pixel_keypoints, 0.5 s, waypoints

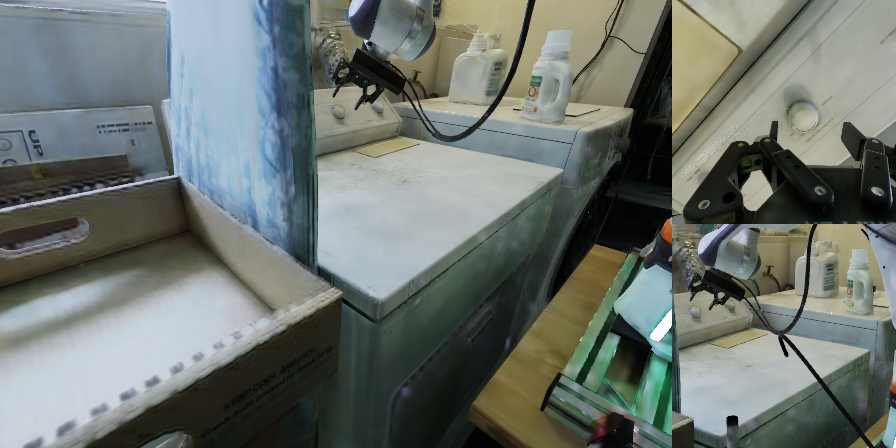R 27 -354 934, -46 46 76, -87 -39 -30, 69. Camera 258, 0 -89 -46

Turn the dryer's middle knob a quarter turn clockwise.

R527279529518337526494318529
